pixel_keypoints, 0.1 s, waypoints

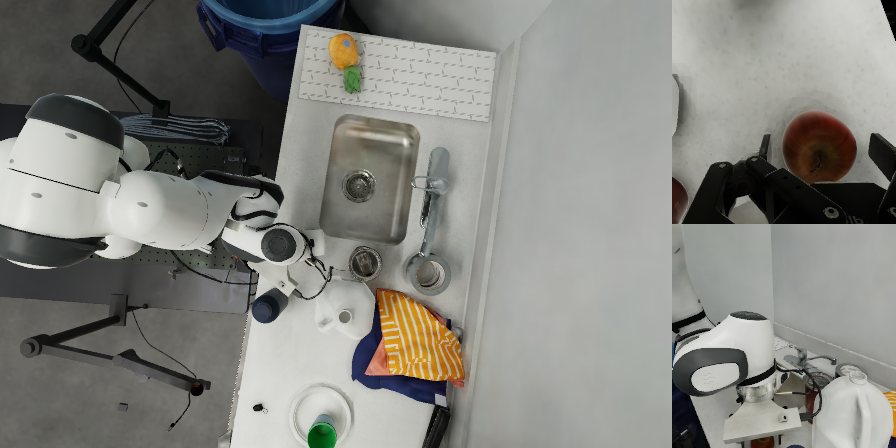R -113 65 1100, 0 6 100, -79 -62 4, 87. Camera 1131, -1 -6 -100

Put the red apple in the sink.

R457531509472542508454520507
